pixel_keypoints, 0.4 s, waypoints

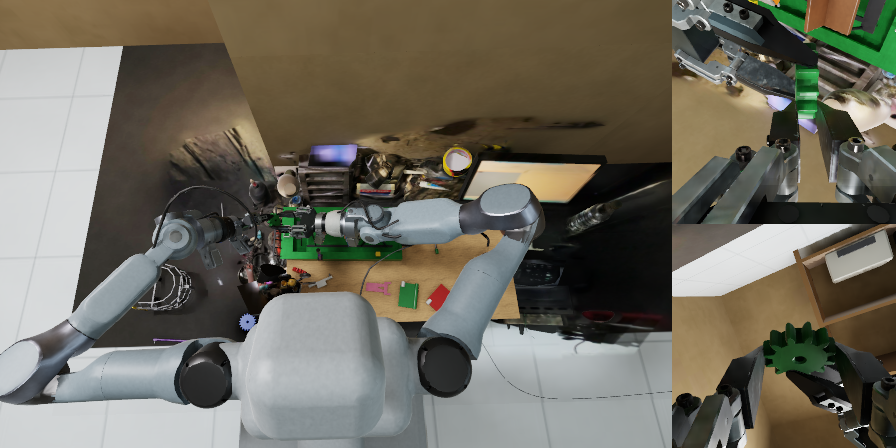R -175 -8 1064, -97 -4 26, -18 80 -56, 45. L -195 -20 1053, 58 -19 79, -75 26 61, 12. Camera 1460, -1 -29 -96

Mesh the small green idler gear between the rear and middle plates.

R479498500445480504437512496 L401501499432491496436488503
